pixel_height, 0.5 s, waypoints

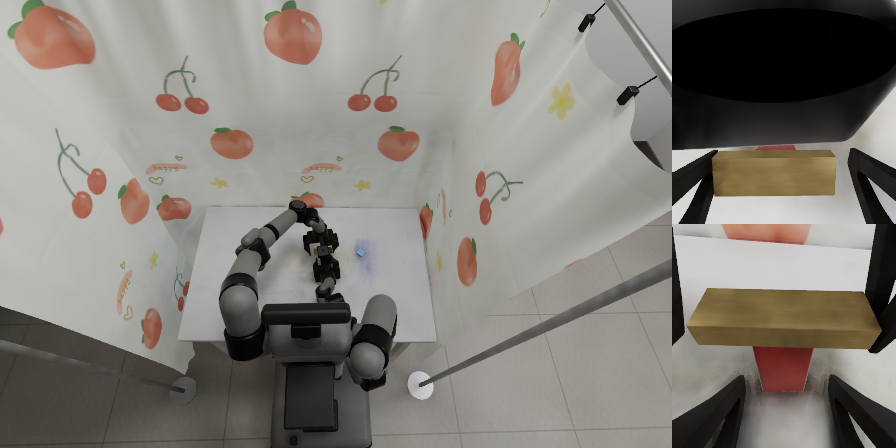R -28 1357 605, -16 39 91, 98 -1 18, 57. L -39 1305 617, 4 95 -31, -99 0 -15, 89. Camera 1370, 1 87 50, 100 -1 0

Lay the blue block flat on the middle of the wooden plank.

R326263027500483501501 L318249103503493499501
